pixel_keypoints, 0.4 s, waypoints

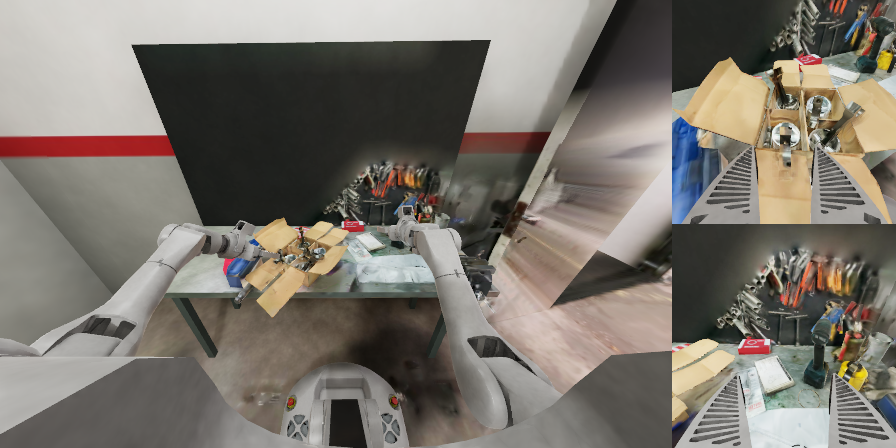R 254 18 873, 1 -6 100, 100 -4 -2, 117. L -292 129 855, 35 26 90, 89 22 -41, 77. Base. Camera 703, -1 -87 -49

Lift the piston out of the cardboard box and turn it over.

R564510500 L420542542447551538433543533 B500500500
